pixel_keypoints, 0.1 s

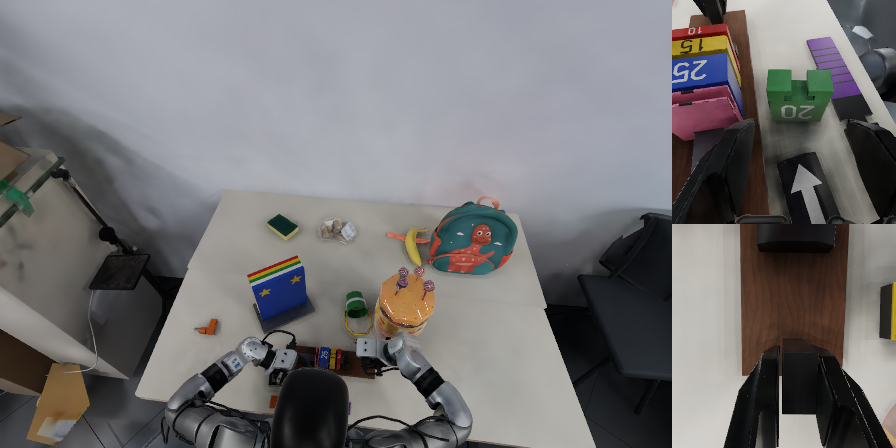R 98 395 976, -44 54 71, 9 -76 64, 14. L -86 417 935, 82 53 23, -30 72 -62, 55. Camera 1030, 3 -64 -77

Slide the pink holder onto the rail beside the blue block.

R558689500534712505534702495 L437703506470751508478715502
